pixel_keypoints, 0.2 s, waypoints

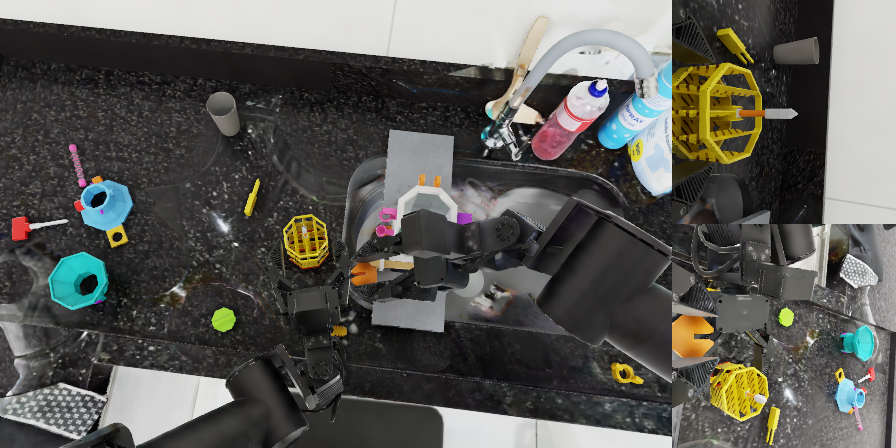R 39 73 737, -71 22 67, -1 -95 31, 37. L -52 24 876, -13 -82 56, 99 -13 4, 85. Camera 884, 0 -31 -95

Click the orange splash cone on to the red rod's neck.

R578523525515572524513530518 L478612500501514500439526500
